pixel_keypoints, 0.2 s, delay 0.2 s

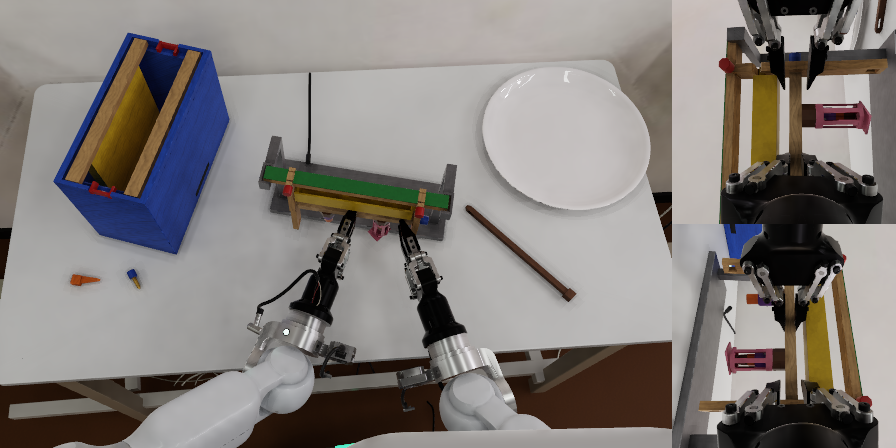R 107 7 1032, -31 -90 32, -2 -33 -94, 26. L 29 -23 1043, 37 -88 30, 2 32 95, 14. Camera 1081, 0 -40 -91

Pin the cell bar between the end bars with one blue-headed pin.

R590598504563502504565487504 L491579500518482494518476506
